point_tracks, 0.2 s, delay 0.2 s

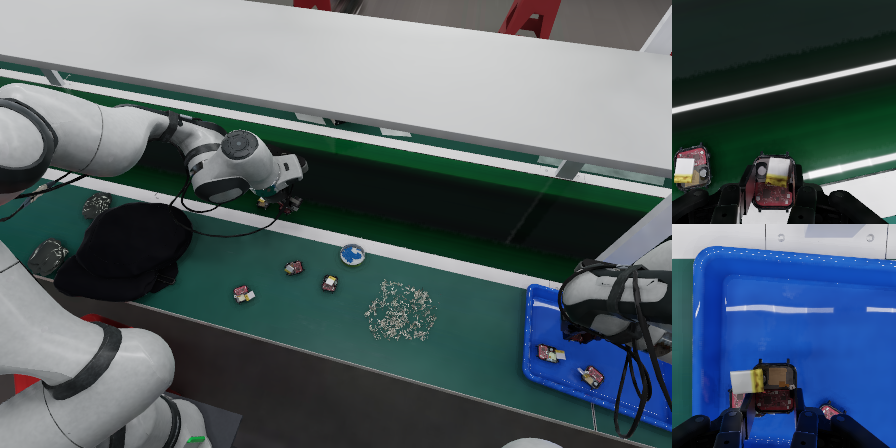R 528 246 801, 2 58 82, 97 19 -17, 36. L -139 -55 1044, 15 28 95, 88 40 -26, 36. Camera 869, 0 -58 -81
0: (608.4, 315.8, 0.703)
1: (562.9, 333.0, 0.806)
2: (590.1, 339.2, 0.797)
10: (274.4, 189.3, 0.930)
11: (295.6, 208.6, 1.037)
12: (279.2, 201.2, 1.051)

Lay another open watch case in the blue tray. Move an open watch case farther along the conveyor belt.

0: (635.0, 324.9, 0.714)
1: (594.1, 343.7, 0.812)
2: (603.6, 345.2, 0.810)
10: (276.8, 188.6, 0.973)
11: (292.7, 205.2, 1.083)
12: (286.9, 202.5, 1.089)
